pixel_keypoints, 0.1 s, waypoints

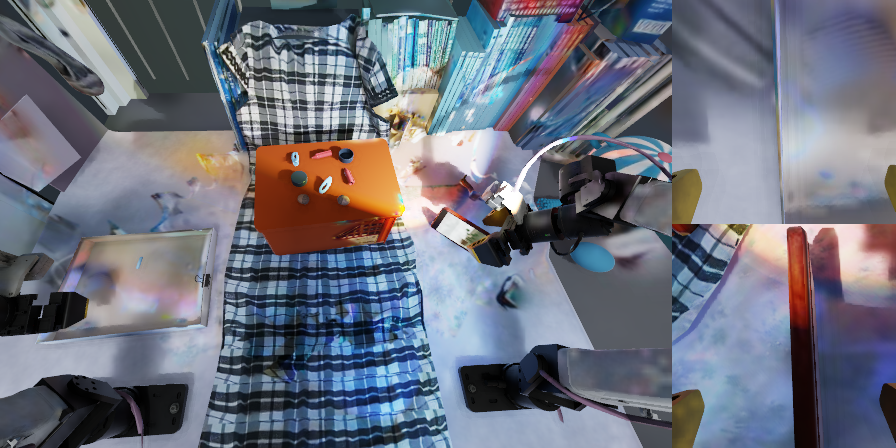R 307 22 564, -55 17 82, 62 -57 54, 94. L -525 162 496, 0 26 97, 100 -7 2, 94. Camera 561, 3 -47 -88

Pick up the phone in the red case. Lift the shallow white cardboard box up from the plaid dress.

R706497520631534524651487516 L145630529254620524191628521
